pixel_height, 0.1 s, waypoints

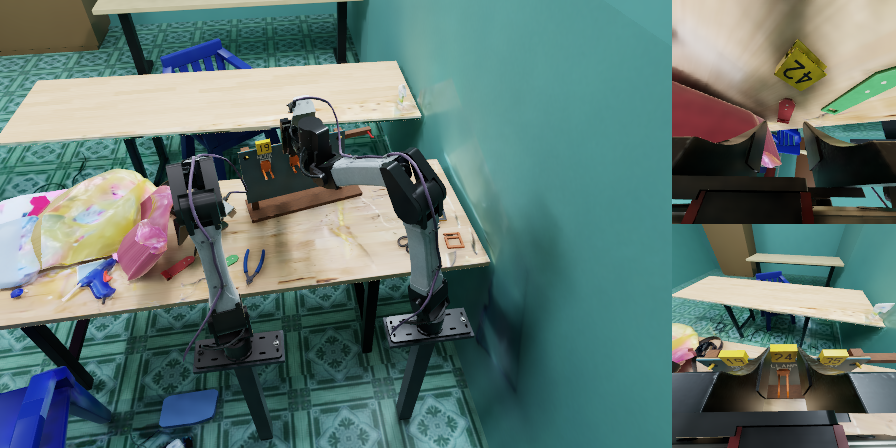R -119 695 1022, -35 0 94, 94 0 35, 39. L -405 921 808, -27 96 -12, 81 16 -56, 57. Camera 974, 0 72 70, 100 0 0

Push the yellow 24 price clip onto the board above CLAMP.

R293133274499500500487 L190246052500500501499
